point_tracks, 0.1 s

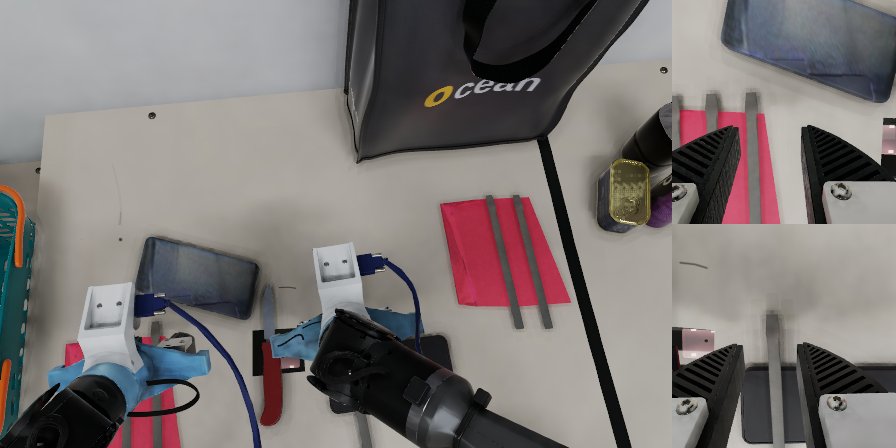R 10 129 667, -2 8 100, 99 -15 3, 35. L -222 151 653, -4 -7 100, 100 -9 3, 40. Camera 733, -1 -33 -94
0: (348.2, 338.1, 0.547)
1: (322.7, 329.1, 0.666)
2: (365.7, 322.2, 0.668)
10: (121.3, 380.7, 0.533)
11: (181.3, 342.8, 0.654)
12: (133.1, 347.5, 0.652)

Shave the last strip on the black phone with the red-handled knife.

0: (352.4, 328.7, 0.556)
1: (325.5, 324.9, 0.674)
2: (366.7, 316.9, 0.677)
10: (170.5, 437.2, 0.514)
11: (229.2, 378.9, 0.632)
12: (169.2, 382.8, 0.631)
